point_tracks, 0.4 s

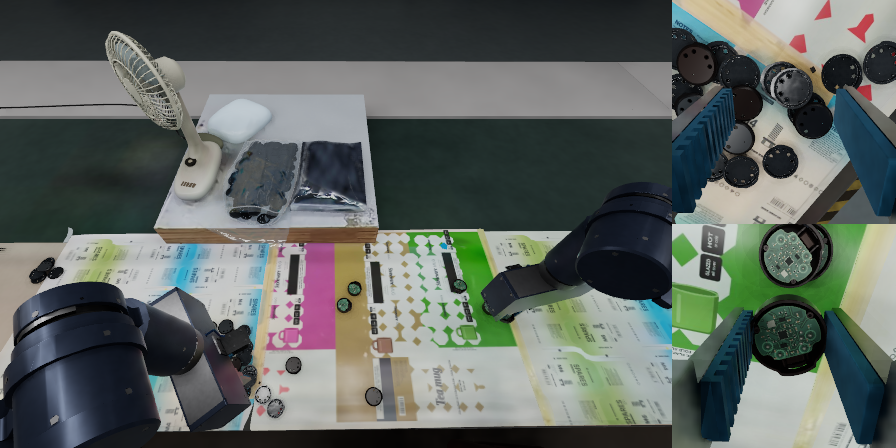R 318 165 564, -1 59 81, 97 -18 14, 29. L -158 226 480, 11 51 85, 58 66 -47, 43. Camera 610, 1 -59 -81
0: (542.4, 285.4, 0.467)
1: (494.7, 315.4, 0.561)
2: (518.1, 309.7, 0.568)
10: (198.9, 355.5, 0.378)
11: (245.0, 384.5, 0.465)
12: (228.1, 349.4, 0.495)

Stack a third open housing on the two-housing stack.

0: (537.5, 282.3, 0.480)
1: (492.5, 311.9, 0.574)
2: (513.3, 306.9, 0.580)
10: (198.9, 355.4, 0.378)
11: (244.9, 384.3, 0.465)
12: (228.1, 349.4, 0.495)
